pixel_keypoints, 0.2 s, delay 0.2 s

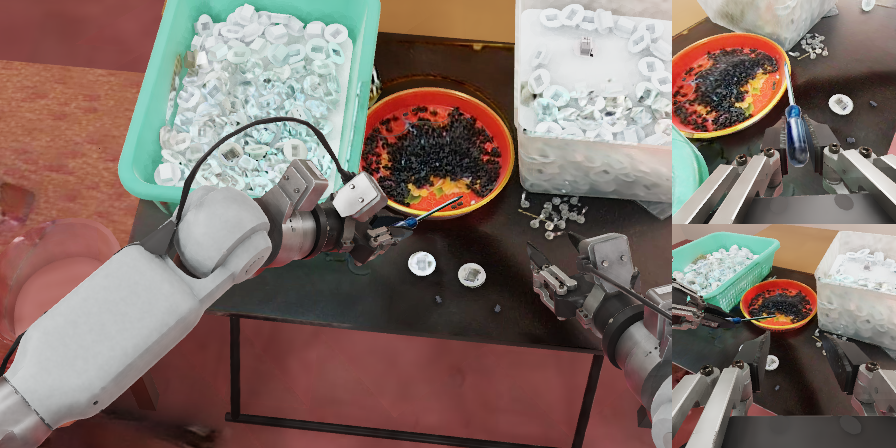R 238 22 1079, -25 -46 85, 96 -24 15, 50. L 82 4 1221, 66 -1 75, 53 71 -46, 15. Camera 1095, 0 -53 -85

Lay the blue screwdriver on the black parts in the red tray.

R767616500683542500746517500 L552443534607452540596437534
